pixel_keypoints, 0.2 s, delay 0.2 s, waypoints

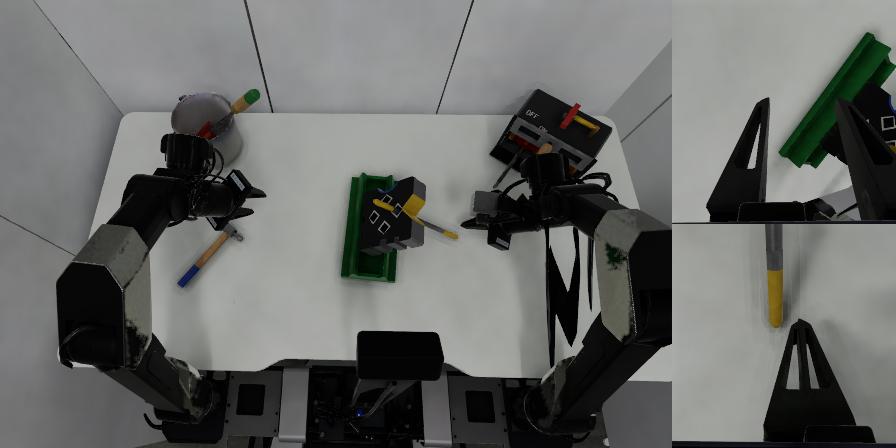R 267 3 840, -60 13 79, 17 -94 29, 0. L -157 -40 797, 50 0 86, 62 -70 -35, 43. Camera 824, -2 -39 -92

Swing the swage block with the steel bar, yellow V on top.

R686493510630515509631502510 L371463496428448495409486498
